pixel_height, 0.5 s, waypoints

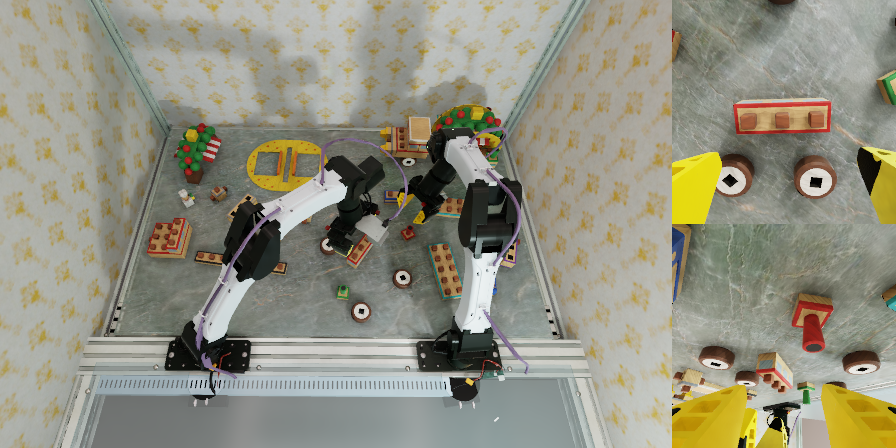R 209 861 525, -42 87 -27, 61 4 -79, 50. L 61 862 451, 20 97 -15, -56 -2 -83, 92. Camera 954, 1 87 49, 100 -1 0

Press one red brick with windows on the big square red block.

R410212093500500501501 L360241067501499499501
